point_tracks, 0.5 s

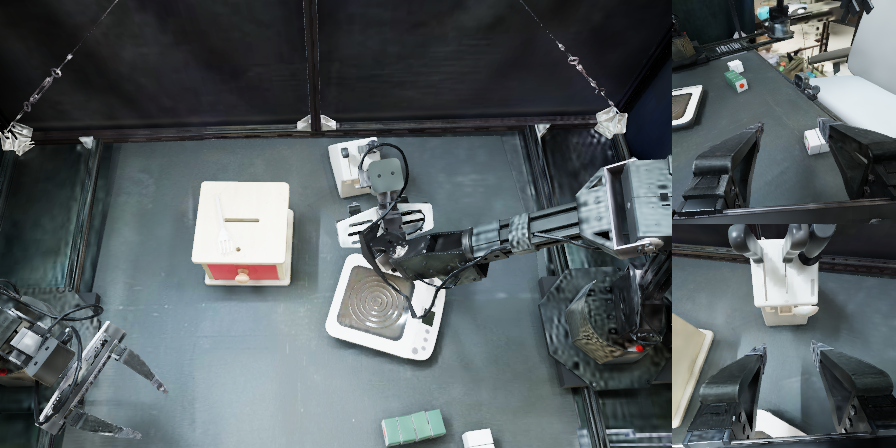R 60 -34 998, -18 -41 90, 98 -18 11, 44. L -253 251 783, 86 51 2, -46 79 -40, 54. Camera 972, 0 -45 -89
0: (389.1, 233.8, 0.890)
1: (352.6, 207.4, 0.994)
2: (389.1, 200.7, 1.001)
10: (69.2, 366.0, 0.780)
11: (130.5, 437.0, 0.768)
12: (163.1, 386.1, 0.798)

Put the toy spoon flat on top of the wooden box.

0: (396.2, 227.4, 0.898)
1: (359.9, 202.8, 1.004)
2: (396.5, 196.2, 1.010)
10: (69.3, 366.0, 0.780)
11: (130.6, 437.1, 0.768)
12: (163.2, 386.1, 0.798)
